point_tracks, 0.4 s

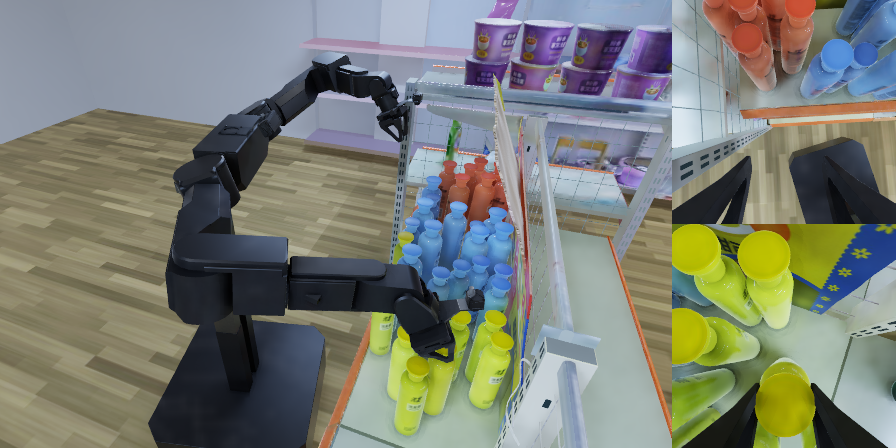R 199 226 724, 52 71 47, -1 56 -83, 38. L 205 -278 1241, 44 83 33, -41 51 -76, 55. Base. Camera 770, 0 -83 -56
0: (416.9, 308.1, 0.667)
1: (441.7, 335.3, 0.748)
2: (448.5, 361.7, 0.700)
10: (386.4, 99.2, 1.201)
11: (398.2, 139.4, 1.213)
12: (404.9, 131.2, 1.269)
base: (0.000, 0.000, 0.000)

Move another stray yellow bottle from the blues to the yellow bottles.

0: (416.9, 308.4, 0.667)
1: (441.1, 332.4, 0.754)
2: (449.7, 365.7, 0.693)
10: (386.4, 99.2, 1.201)
11: (398.1, 139.5, 1.212)
12: (404.9, 131.1, 1.270)
